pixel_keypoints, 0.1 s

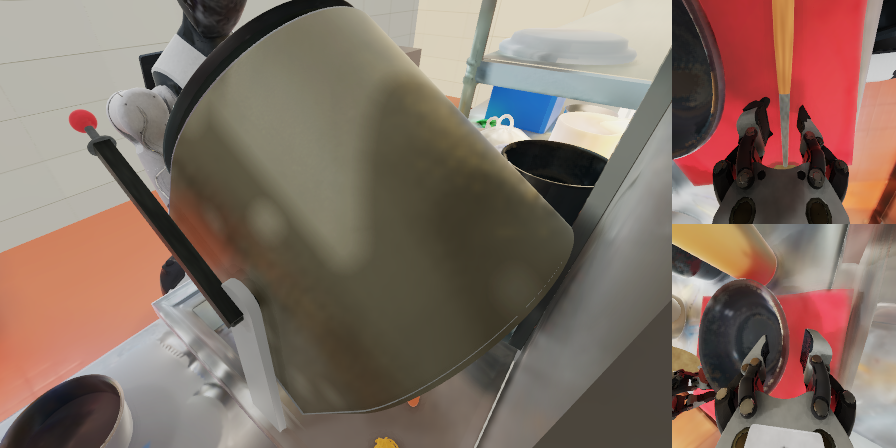R 68 49 1037, 75 55 36, -40 81 -42, 45. L 52 -68 1240, -26 90 36, -70 -43 57, 35. Camera 846, 0 -80 -60

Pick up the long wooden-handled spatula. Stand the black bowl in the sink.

R493491499526509501518538497 L523429501507469504520480498
